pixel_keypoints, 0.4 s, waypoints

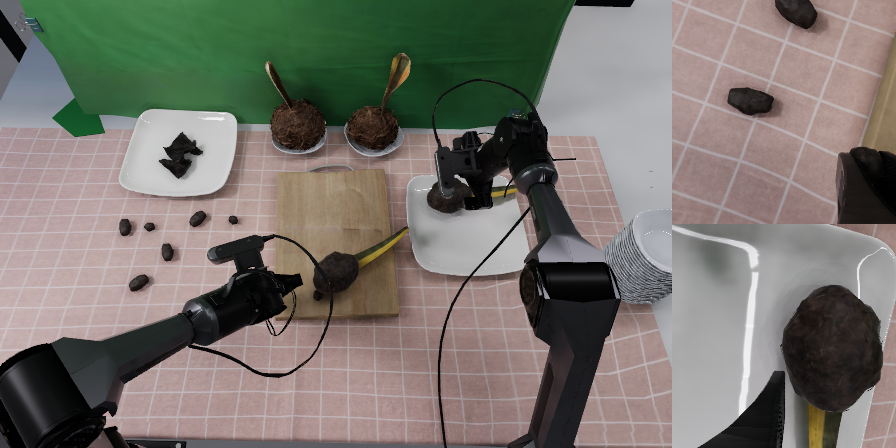R 243 -82 931, -17 22 96, -12 -97 20, 90. L -136 117 830, -16 11 98, 94 -28 18, 14. Camera 863, 2 -50 -87

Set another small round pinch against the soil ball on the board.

R652406500628480499618396501 L501626498498617497487620502
